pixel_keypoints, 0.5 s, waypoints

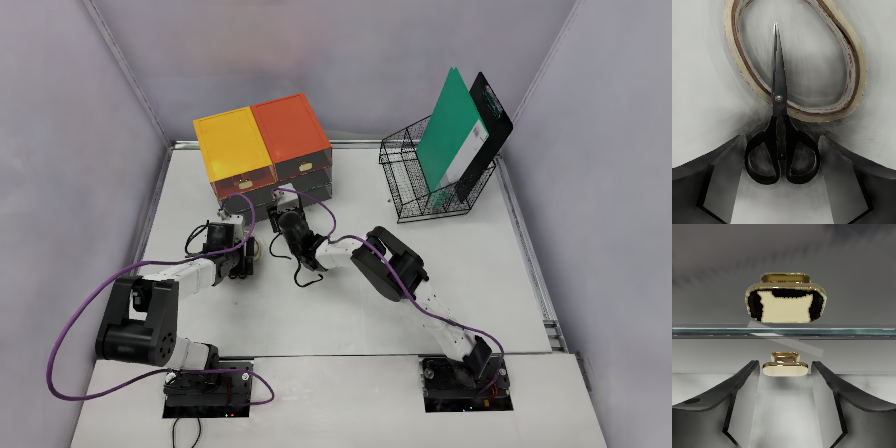R -157 -43 1103, -37 -67 64, 93 -32 19, 44. L -275 114 1049, 1 -6 100, 100 1 -1, 58. Camera 970, 0 -53 -85

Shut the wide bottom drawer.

R459519498444478501451475494 L384565455406558461391557460
